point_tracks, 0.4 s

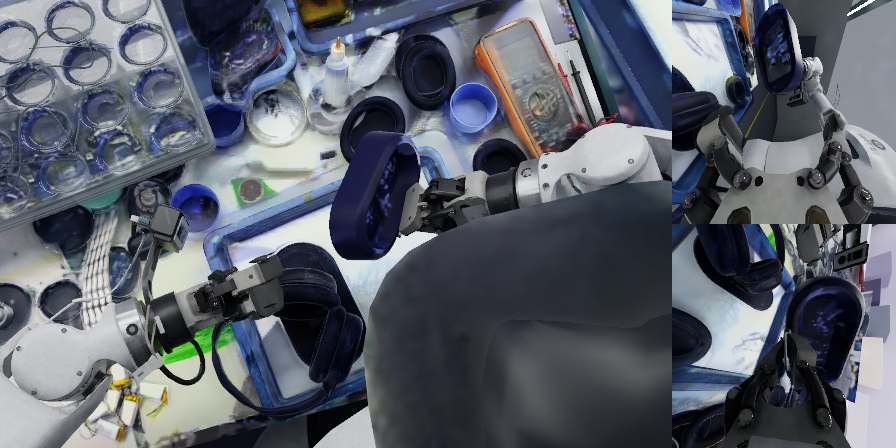R 79 -6 886, -85 18 49, -50 -55 -67, 3. L -61 55 827, 91 -38 17, 7 -26 -96, 109. Camera 1029, 0 -22 -98
0: (501.4, 199.2, 0.827)
1: (407.8, 224.2, 0.894)
2: (399.0, 213.1, 0.878)
10: (177.3, 317.8, 0.807)
11: (280.3, 261.6, 0.765)
12: (280.4, 284.3, 0.890)

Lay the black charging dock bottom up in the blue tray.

0: (509.2, 186.3, 0.829)
1: (406.5, 212.8, 0.871)
2: (401.8, 205.0, 0.855)
10: (193.1, 262.5, 0.800)
11: (302.0, 218.0, 0.750)
12: (301.7, 244.7, 0.876)
